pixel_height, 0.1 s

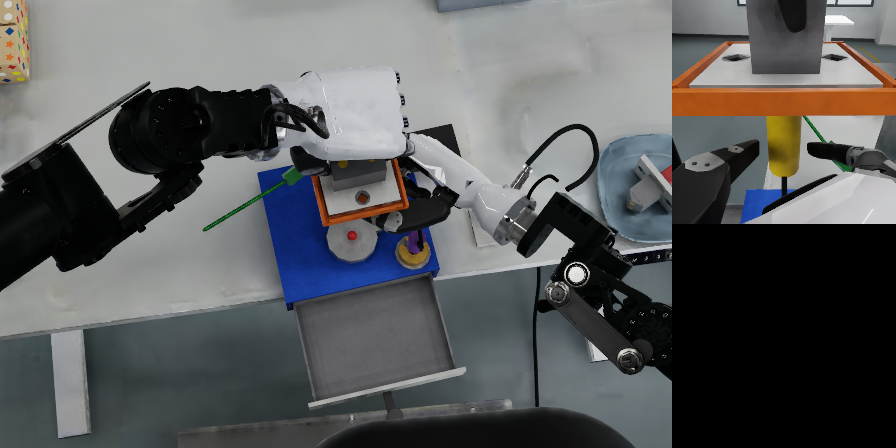R 21 962 320, -97 14 -22, -22 0 98, 34, tips -15 117 192, -16 177 201, -26 128 150, -48 134 144, -69 139 137. L 20 875 323, 7 98 -20, 97 -2 23, 51, tips 57 120 194, 59 193 202, 60 136 146, 80 139 136, 101 145 128. Camera 1181, 0 96 29, 100 0 0

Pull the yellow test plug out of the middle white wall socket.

R356194219500500500471t500506499i499495499 L354169298498500502483t500499500i500499500
